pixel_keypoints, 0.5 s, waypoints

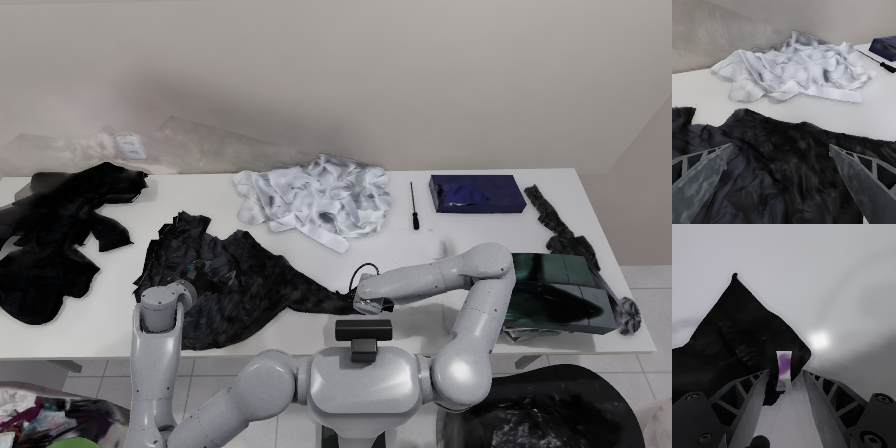R 113 268 1297, 10 33 94, 95 24 -19, 28. L -338 135 1176, 33 -31 89, 93 30 -24, 83. Camera 1247, -2 -56 -83

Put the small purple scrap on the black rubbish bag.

R533614504529620503540626504
